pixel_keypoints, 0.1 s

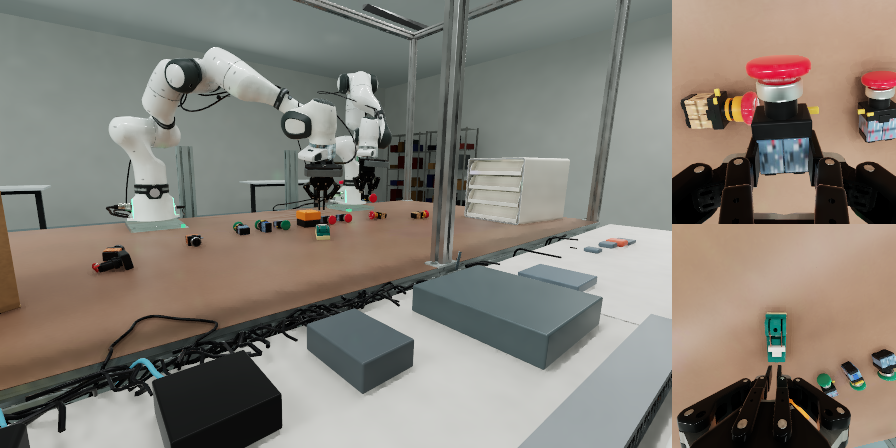R -52 -65 1175, -3 90 43, -99 1 -10, 13. L 139 -128 1520, -2 98 18, -90 6 -44, 36. Camera 245, 1 -99 -17

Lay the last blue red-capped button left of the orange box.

R486425500489473500482473500 L520428512518467516521467507
